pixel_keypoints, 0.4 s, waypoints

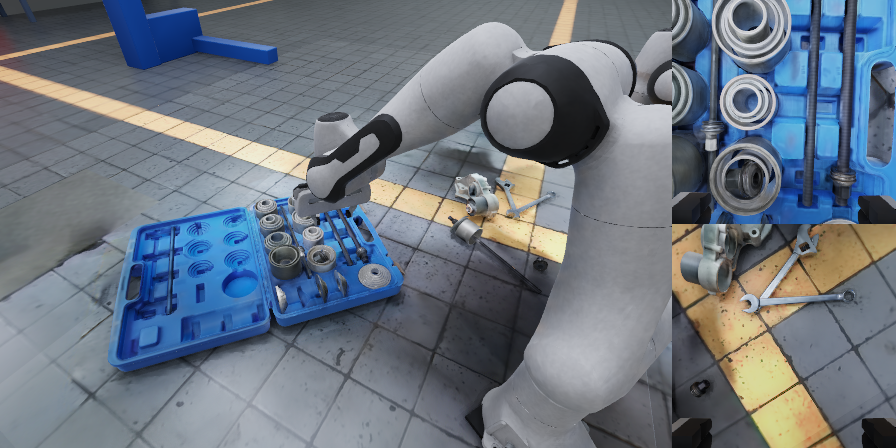R 747 -210 918, 0 76 65, 88 -30 36, 78. L -8 -19 910, 0 75 66, 94 -23 26, 78. Camera 759, 0 -75 -66

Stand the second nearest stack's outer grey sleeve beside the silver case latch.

L474441574492488565460498569
